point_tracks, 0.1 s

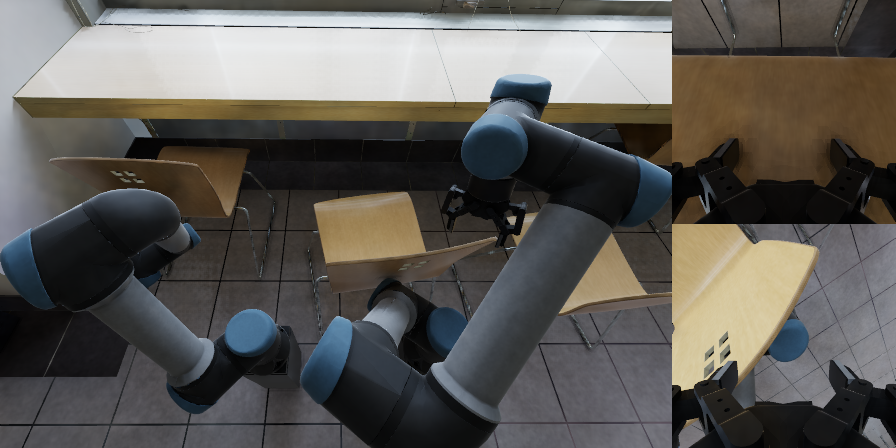R 288 24 626, 4 78 62, 84 31 -45, 85. L -607 -61 1038, 2 -44 90, -100 -3 1, 85. Camera 684, 1 -55 -83
0: (490.2, 186.1, 0.551)
1: (449.0, 227.6, 0.649)
2: (501.6, 244.3, 0.602)
10: (139.6, 221.3, 0.930)
11: (145.5, 205.9, 1.038)
12: (175.7, 206.8, 1.037)

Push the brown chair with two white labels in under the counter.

0: (490.3, 186.0, 0.551)
1: (449.0, 227.5, 0.649)
2: (501.6, 244.1, 0.602)
10: (143.3, 210.3, 0.947)
11: (148.7, 196.1, 1.055)
12: (178.4, 196.9, 1.054)
